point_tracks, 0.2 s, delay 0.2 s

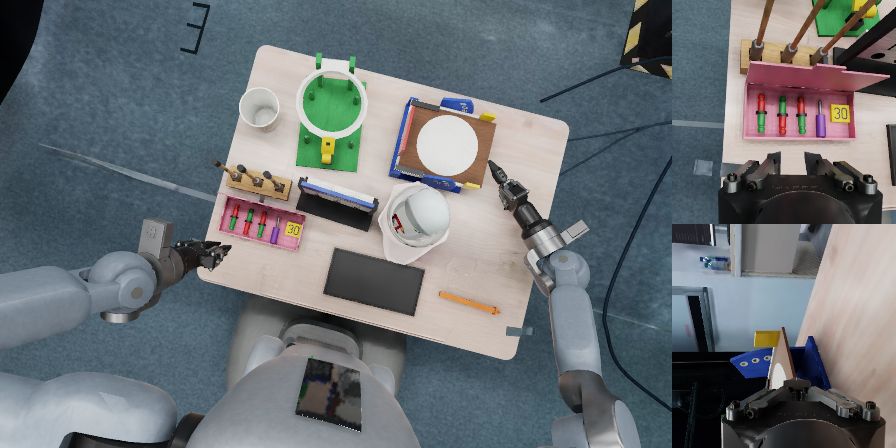R 360 -141 1083, -46 -84 28, 12 25 96, 0. L -244 47 1009, 31 -14 94, 93 24 -27, 26. Camera 1138, 0 -5 -100
0: (520.3, 206.5, 1.050)
1: (491.9, 161.7, 1.074)
2: (490.2, 164.9, 1.093)
10: (189.8, 257.6, 0.897)
11: (232.6, 248.6, 1.003)
12: (214.1, 243.3, 1.016)

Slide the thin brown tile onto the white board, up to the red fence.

0: (529.9, 209.5, 1.027)
1: (501.0, 162.2, 1.042)
2: (497.4, 169.6, 1.084)
10: (189.9, 257.8, 0.897)
11: (232.6, 248.7, 1.003)
12: (214.2, 243.4, 1.016)
